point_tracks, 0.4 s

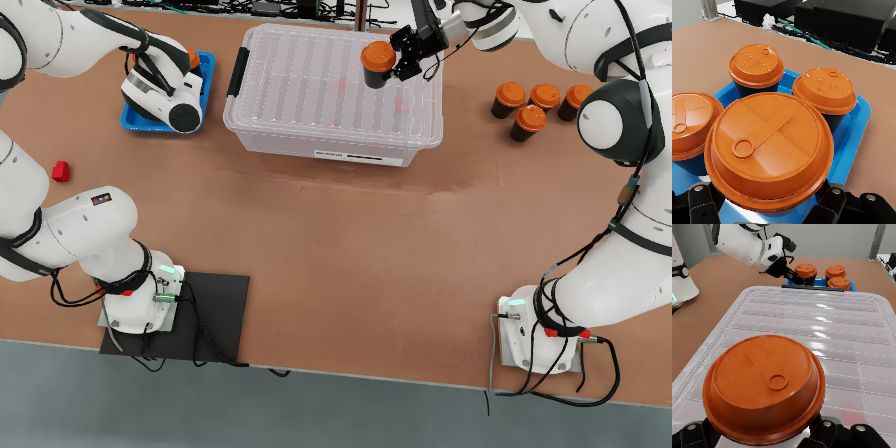R 121 -420 1002, -81 27 51, -8 -93 36, 72. L -488 -403 1158, -38 -45 81, 88 -44 17, 73. Camera 1038, 1 -37 -93
0: (423.4, 43.3, 0.940)
1: (383.7, 80.4, 0.985)
2: (379.3, 53.5, 1.018)
10: (179.5, 100.6, 1.061)
11: (191.9, 87.7, 1.166)
12: (163.2, 99.1, 1.150)

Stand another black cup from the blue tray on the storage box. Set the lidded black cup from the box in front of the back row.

0: (477.7, 54.1, 0.926)
1: (430.9, 79.3, 0.984)
2: (431.2, 63.9, 1.004)
10: (171.1, 69.7, 0.942)
11: (180.8, 60.1, 1.043)
12: (161.9, 66.2, 1.034)
